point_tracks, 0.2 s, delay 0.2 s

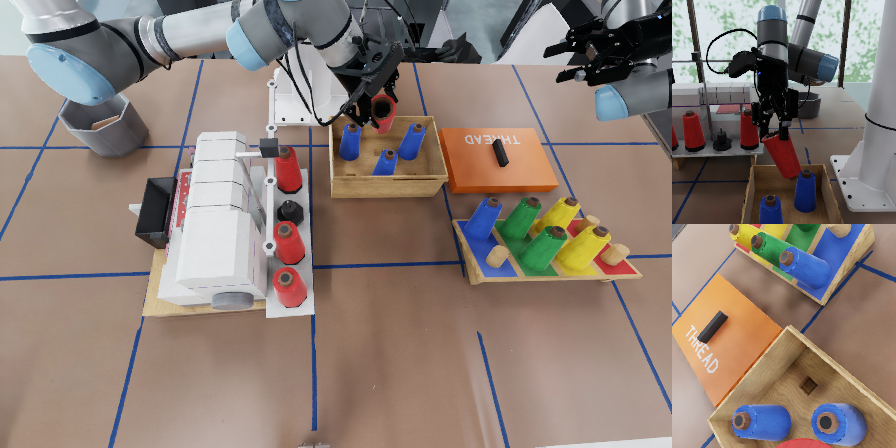R 106 -246 614, 54 31 78, -60 80 9, 64. L 433 -317 553, -94 17 29, -3 -91 42, 70. Camera 705, 5 -42 -91
0: (358.4, 72.2, 0.520)
1: (396.1, 96.3, 0.610)
2: (372.6, 128.3, 0.618)
10: (629.2, 42.9, 0.519)
11: (546.0, 49.6, 0.572)
12: (562.4, 80.0, 0.534)

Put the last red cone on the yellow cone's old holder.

0: (376.3, 64.2, 0.516)
1: (413.7, 97.5, 0.593)
2: (395.0, 108.3, 0.616)
10: (629.2, 43.0, 0.519)
11: (546.0, 49.7, 0.572)
12: (562.4, 80.1, 0.534)
